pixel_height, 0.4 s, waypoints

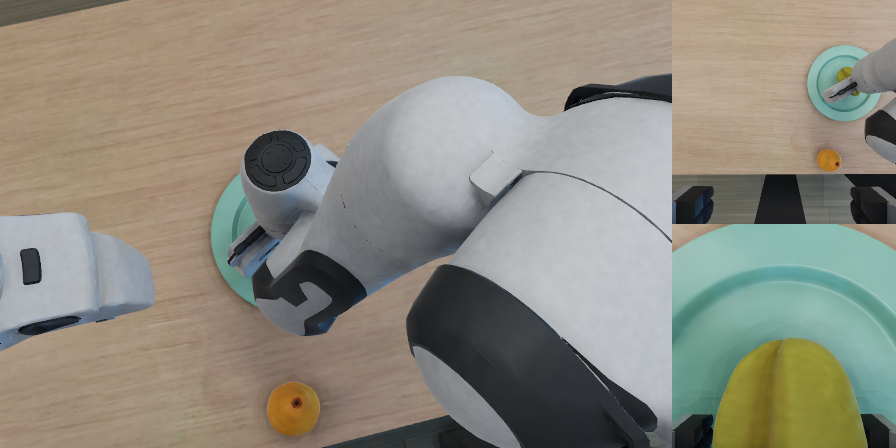R -60 878 228, 0 100 0, 72 0 69, 77. L -229 496 53, 2 100 -2, 97 -1 23, 78. Camera 913, 0 97 26, 100 0 0

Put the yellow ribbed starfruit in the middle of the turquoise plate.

R293224064500501500501
